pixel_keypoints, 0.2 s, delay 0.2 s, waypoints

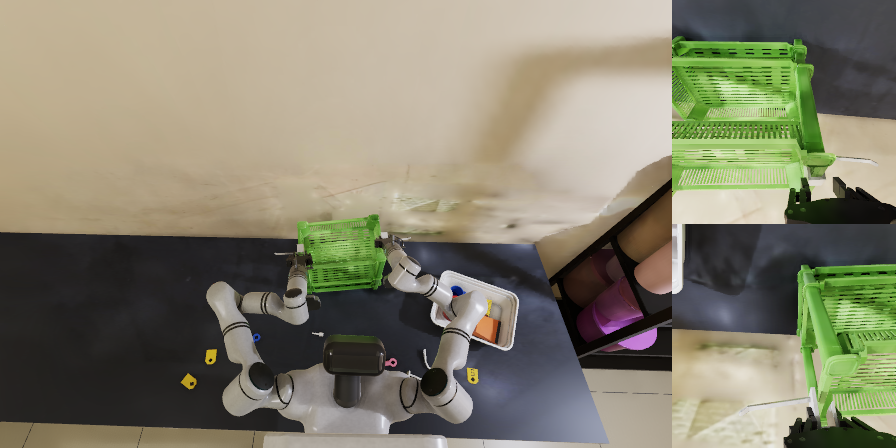R 173 52 1262, -5 -24 97, -100 6 -3, 23. L -126 109 1239, -6 -33 94, -100 9 -3, 34. Camera 1422, -1 -54 -84

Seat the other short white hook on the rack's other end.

R554539507550523506544523506 L463569499455547499473545500
